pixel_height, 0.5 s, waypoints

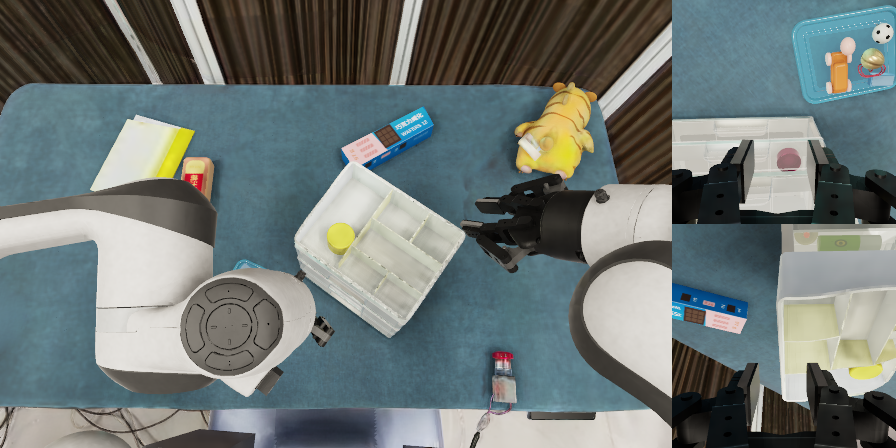R 186 527 206, -50 78 38, -61 0 -79, 30. L -63 635 111, 4 98 21, -81 -9 58, 33. Camera 845, -1 94 35, 100 1 0

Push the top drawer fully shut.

R483216317500500500499
